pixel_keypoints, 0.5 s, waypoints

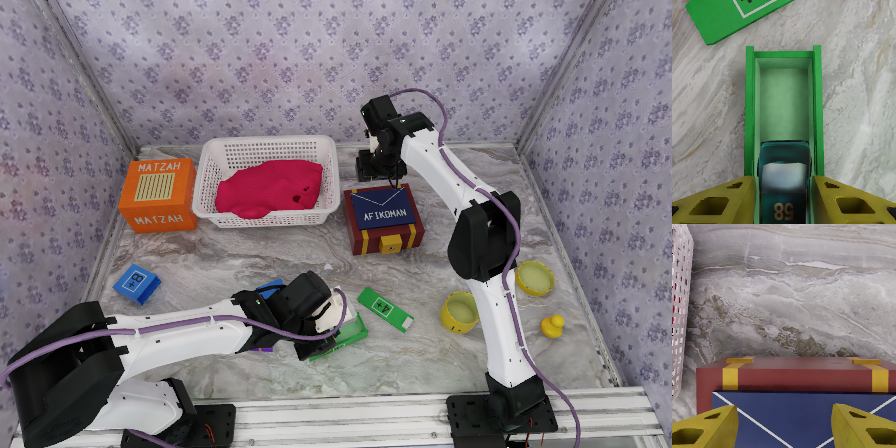R 95 -118 951, -11 20 97, 99 -10 13, 45. L -21 221 801, 45 34 82, 40 75 -53, 26. Camera 848, 2 -57 -82

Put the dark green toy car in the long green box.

R554398503529428503558423502 L458651498493672502487650494
